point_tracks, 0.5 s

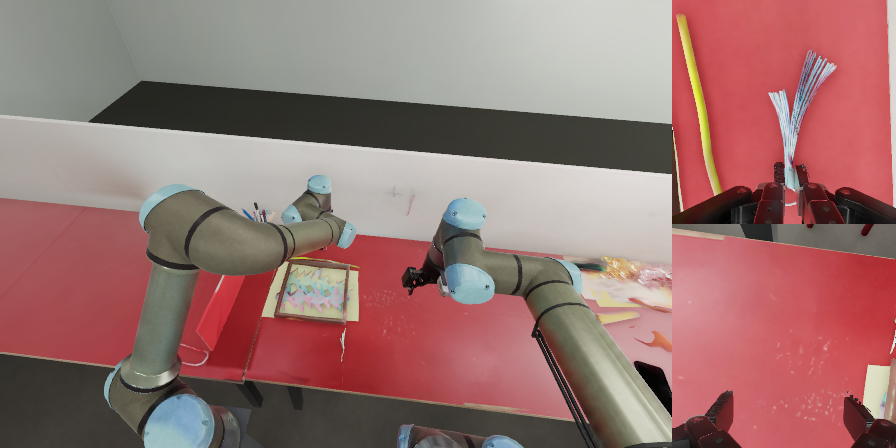R 245 186 815, -4 67 75, -100 -2 -3, 87. L -61 83 1173, -3 67 74, 20 -72 66, 11. Camera 943, 3 -67 -74
0: (438.7, 267.9, 0.726)
1: (445.4, 292.7, 0.817)
2: (406.3, 292.1, 0.814)
10: (320.1, 224.9, 1.084)
11: (321.3, 242.3, 1.183)
12: (319.5, 248.4, 1.163)

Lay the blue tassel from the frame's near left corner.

0: (438.8, 267.8, 0.726)
1: (445.5, 292.7, 0.817)
2: (406.4, 292.0, 0.814)
10: (317.3, 218.2, 1.027)
11: (318.2, 238.1, 1.123)
12: (317.4, 242.2, 1.109)
